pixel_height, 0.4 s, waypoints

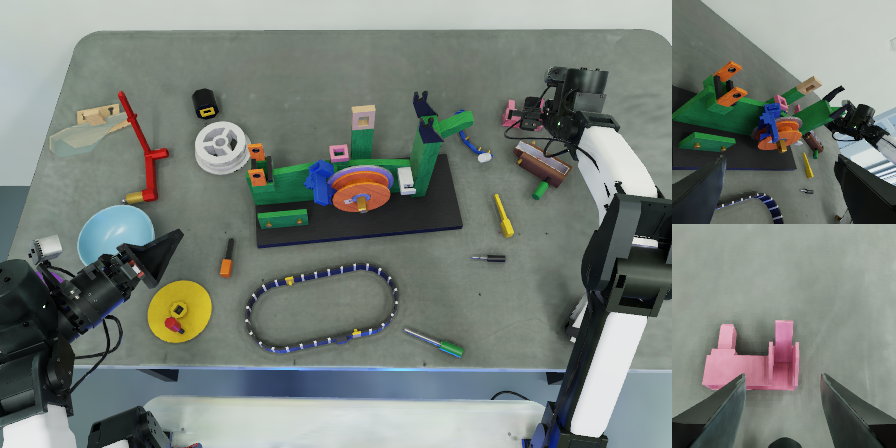R 399 781 602, 12 71 69, 99 0 -17, 44. L -228 587 252, 60 26 75, 58 -79 -19, 69. Camera 851, -1 90 43, 100 1 0

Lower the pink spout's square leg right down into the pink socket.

R545112061501500501499 L165241266501500500501
